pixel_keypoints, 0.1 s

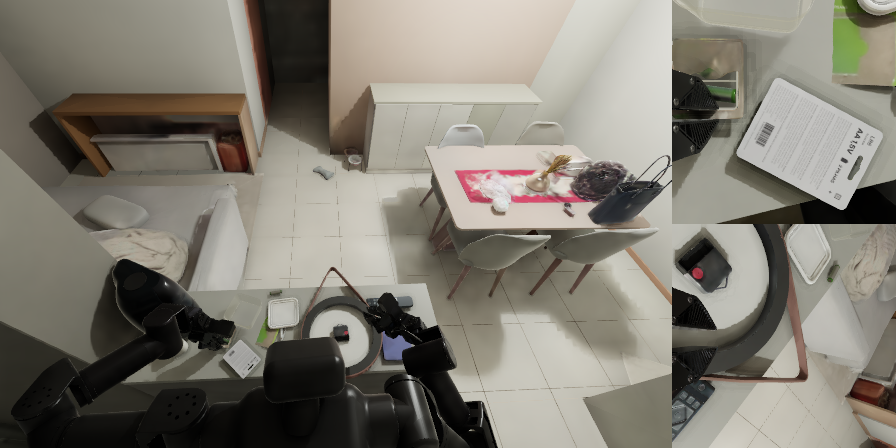R 117 323 1062, -50 4 87, 68 -60 42, 15. L -436 448 1085, 8 66 74, -18 74 -64, 8. Camera 1149, 2 -65 -76

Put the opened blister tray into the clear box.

R554645500530636502534629498 L370665494383685499384679493
